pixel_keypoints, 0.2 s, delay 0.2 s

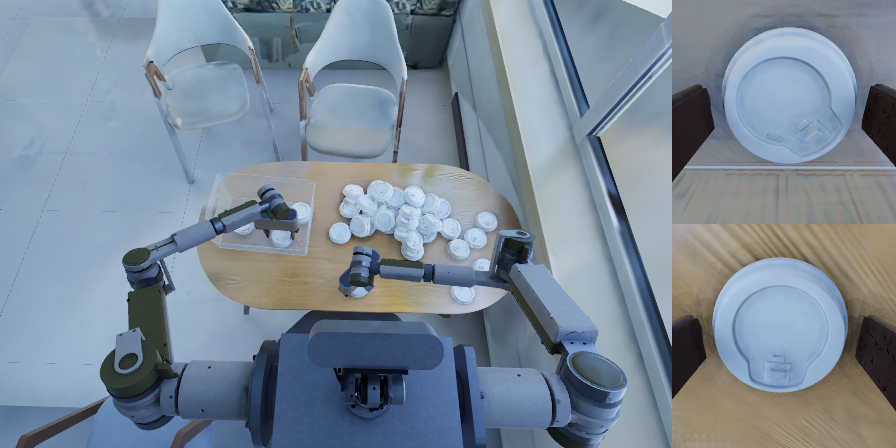R 73 204 1281, 1 43 90, -72 63 -29, 84. L -198 37 1354, 1 43 90, 99 9 -5, 84. Camera 1268, -1 -43 -90

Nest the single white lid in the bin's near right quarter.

R523570483 L439489484459514486430510485
